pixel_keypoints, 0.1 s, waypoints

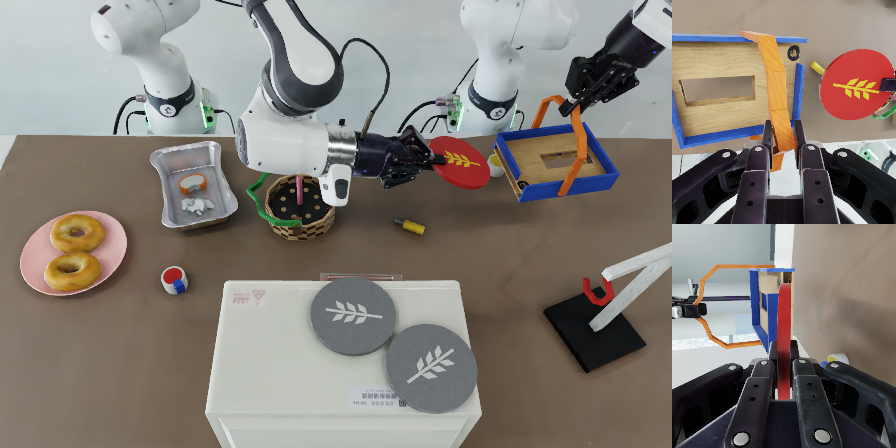R 176 -108 914, 93 4 35, -30 61 73, 11. L 392 -192 869, -37 57 73, -91 -6 -42, 20. Camera 887, 3 -59 -80

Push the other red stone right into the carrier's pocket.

R538400501603402504597414496 L792242503729326504737329496
